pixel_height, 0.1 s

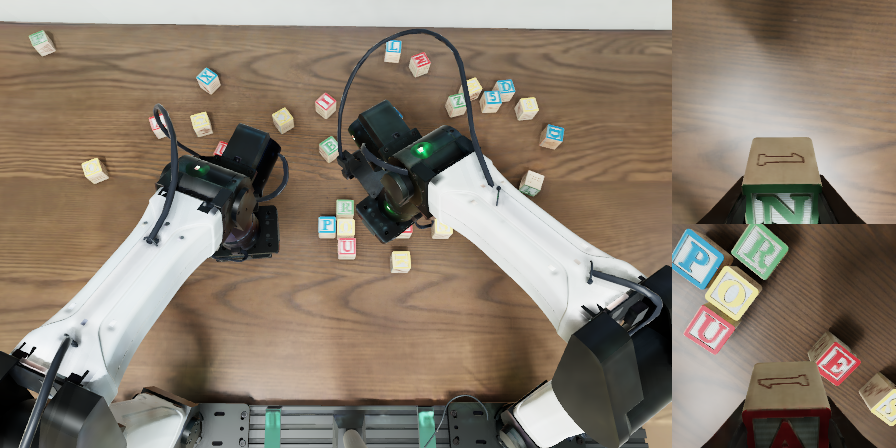R 89 673 243, -7 99 11, 77 -2 63, 30. L -116 676 197, 1 100 6, 100 -2 8, 29. Camera 787, 2 95 32, 100 -2 0

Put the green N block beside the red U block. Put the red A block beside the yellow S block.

R407217123503520503485 L280241119503501496484
